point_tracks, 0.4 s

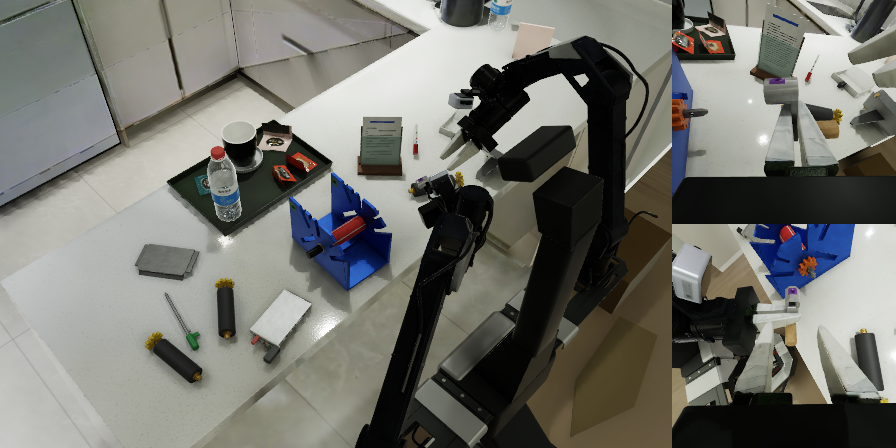R 246 -138 1383, -72 68 16, -25 -47 85, 42. L 211 -74 1399, -30 -57 77, 89 -45 1, 6. Camera 1148, 0 -66 -75
0: (489.5, 122.3, 1.364)
1: (454.0, 166.4, 1.357)
2: (442.6, 155.6, 1.409)
10: (455.2, 221.1, 1.307)
11: (436.5, 187.8, 1.399)
12: (426.1, 193.1, 1.398)

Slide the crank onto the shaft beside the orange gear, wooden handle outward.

0: (489.6, 122.3, 1.363)
1: (454.0, 166.3, 1.357)
2: (442.6, 155.5, 1.409)
10: (459.5, 218.5, 1.312)
11: (439.1, 185.0, 1.402)
12: (431.1, 189.1, 1.402)
